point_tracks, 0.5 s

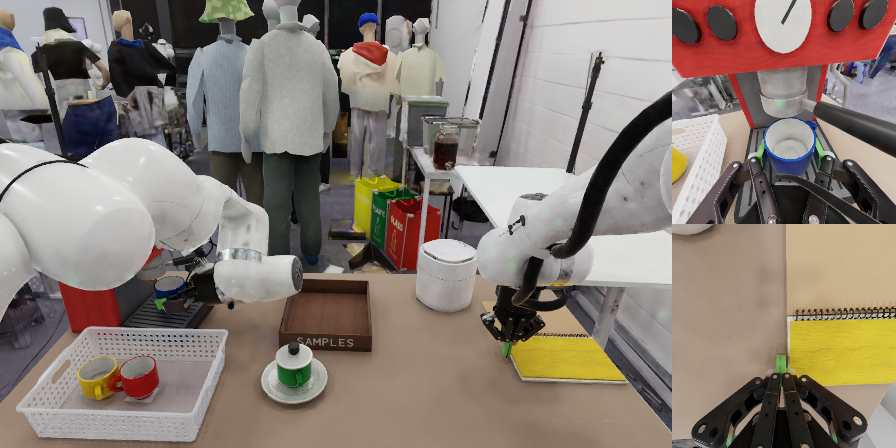R 361 265 904, -2 91 41, 100 3 -3, 0. L -384 165 986, -90 19 39, 30 -38 87, 67. Camera 624, 1 -92 -40
0: (516.9, 301.2, 0.856)
1: (501.3, 348.6, 0.905)
2: (510.9, 349.0, 0.904)
10: (210.6, 288.7, 0.939)
11: (181.2, 286.0, 1.024)
12: (157.3, 305.9, 0.948)

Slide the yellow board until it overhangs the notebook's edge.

0: (519.9, 302.5, 0.856)
1: (504.1, 349.9, 0.905)
2: (513.7, 350.3, 0.904)
10: (231.9, 288.1, 0.929)
11: (195.5, 289.9, 0.996)
12: (183.4, 300.7, 0.956)
